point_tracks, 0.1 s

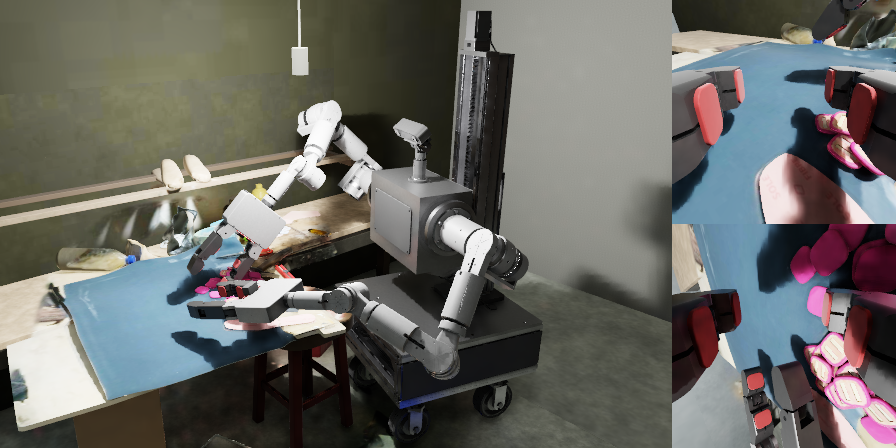R -392 169 1828, -60 80 -6, 64 52 56, 106. L -369 216 1705, -85 5 53, 49 -30 82, 106. Base. Camera 855, 0 -94 -34
0: (233.0, 247.6, 1.835)
1: (193.5, 268.8, 1.793)
2: (224.5, 288.1, 1.864)
10: (239.8, 299.6, 1.642)
11: (222.4, 290.4, 1.757)
12: (193.1, 308.1, 1.654)
base: (0.000, 0.000, 0.000)

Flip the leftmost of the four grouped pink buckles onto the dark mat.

0: (232.7, 247.9, 1.834)
1: (193.2, 269.2, 1.791)
2: (224.2, 288.4, 1.862)
10: (239.8, 299.6, 1.641)
11: (222.4, 290.4, 1.757)
12: (193.1, 308.0, 1.654)
